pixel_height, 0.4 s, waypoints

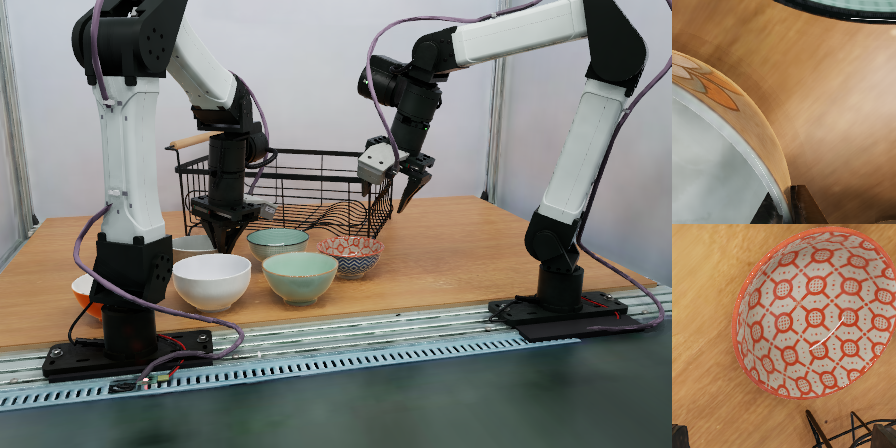R 80 225 985, -29 94 15, -85 -33 41, 64. L -186 316 967, -9 100 4, 80 10 -59, 4. Camera 371, 0 26 96, 100 0 0

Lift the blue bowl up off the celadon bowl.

R387237081500500501501 L224239080500500499526
